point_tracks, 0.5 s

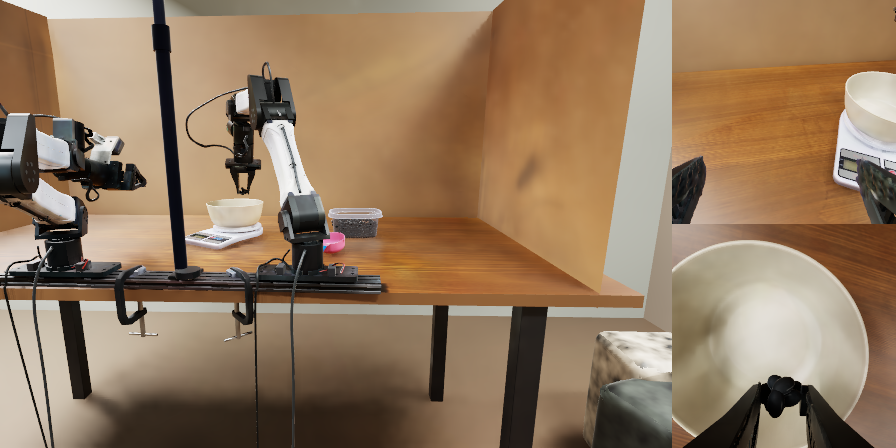R -280 -101 1211, -9 92 37, 98 1 21, 20. L -547 -111 1054, 23 7 97, 97 5 -23, 95. Camera 290, 0 -98 -20
0: (243.0, 150.7, 1.166)
1: (236.0, 190.1, 1.207)
2: (249.7, 190.5, 1.215)
10: (89.1, 172.7, 0.937)
11: (145.8, 182.1, 1.041)
12: (108.2, 181.2, 1.067)

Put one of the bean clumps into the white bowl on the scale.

0: (238.2, 163.4, 1.187)
1: (231.8, 201.5, 1.230)
2: (244.9, 201.4, 1.241)
10: (89.0, 172.7, 0.937)
11: (146.0, 182.1, 1.040)
12: (108.0, 181.2, 1.067)
